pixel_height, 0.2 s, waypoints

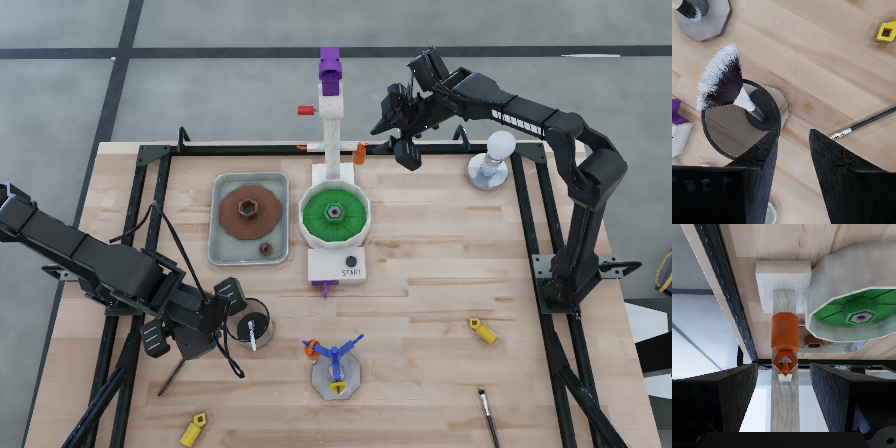R 80 856 590, -74 67 -3, 4 0 -100, 43. L -235 888 198, 25 96 -10, -87 19 -45, 24. Camera 1020, -1 91 42, 100 1 0

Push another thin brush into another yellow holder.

R377141164500499499501 L204334125498513504501
